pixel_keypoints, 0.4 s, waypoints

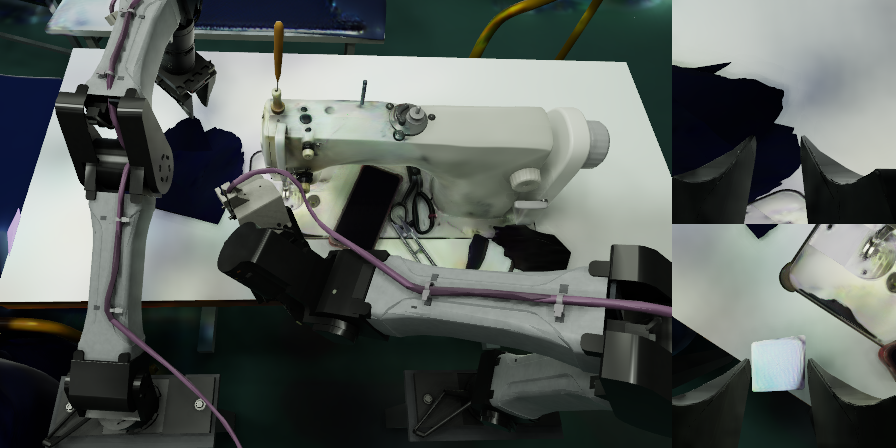R -99 52 645, -46 -30 84, 82 -50 28, 43. L -260 -218 814, -28 31 91, 58 -70 41, 34. Camera 712, 5 -43 -90

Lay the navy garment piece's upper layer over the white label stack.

R464606500426558509438548491 L356277535369322532347349530
